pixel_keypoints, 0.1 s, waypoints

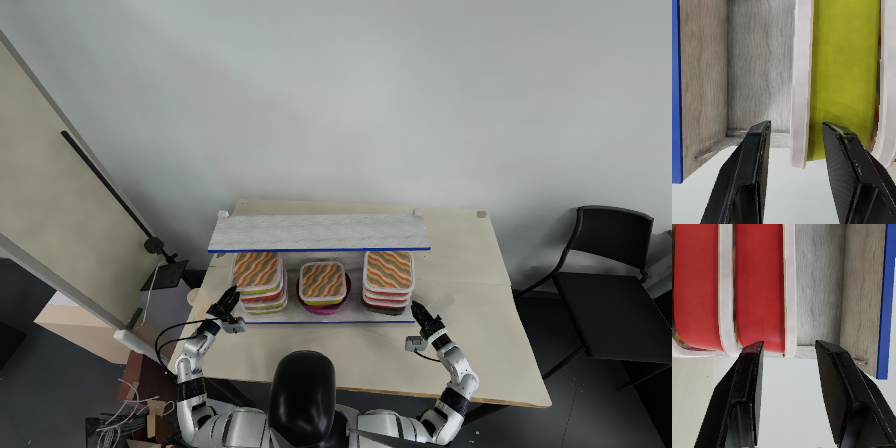R 227 239 863, -48 -68 56, -6 -61 -79, 29. L -298 201 888, 40 -71 58, 2 65 76, 28. Camera 1016, -1 -65 -76

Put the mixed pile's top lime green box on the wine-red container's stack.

R606679500577629504579617497 L376653503403602492401596517
